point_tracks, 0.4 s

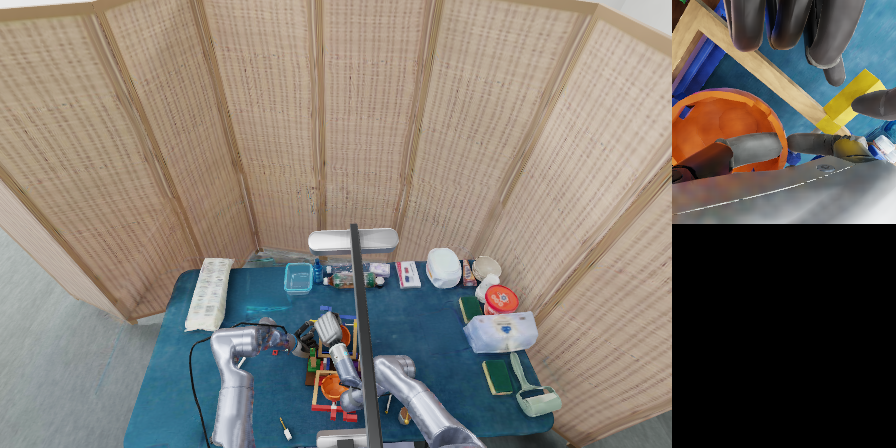R -21 382 1246, 4 36 93, -62 -72 31, 2, tips -8 104 106, -23 119 131, -28 81 85, -45 83 78, -63 85 73. L -81 374 1251, 48 -58 66, -2 75 67, 22, tips -5 93 118, 14 118 146, 16 84 79, 34 90 74, 51 88 66. Camera 1247, 0 -69 -72
0: (328.3, 325.4, 1.135)
1: (332.1, 330.6, 1.243)
2: (328.3, 325.7, 1.250)
3: (-0.008, 0.104, 0.106)
4: (-0.023, 0.119, 0.131)
5: (-0.028, 0.081, 0.085)
6: (-0.045, 0.083, 0.078)
7: (-0.063, 0.085, 0.073)
10: (295.7, 352.4, 1.172)
11: (314.1, 328.5, 1.265)
12: (313.8, 322.3, 1.237)
13: (-0.005, 0.093, 0.118)
14: (0.014, 0.118, 0.146)
15: (0.016, 0.084, 0.079)
16: (0.034, 0.090, 0.074)
17: (0.051, 0.088, 0.066)

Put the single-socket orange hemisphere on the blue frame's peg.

0: (328.4, 325.3, 1.135)
1: (331.9, 330.4, 1.243)
2: (328.5, 325.9, 1.249)
3: (-0.008, 0.104, 0.107)
4: (-0.023, 0.118, 0.131)
10: (284.8, 353.9, 1.157)
11: (304.9, 330.2, 1.251)
12: (304.6, 323.3, 1.218)
13: (-0.005, 0.094, 0.117)
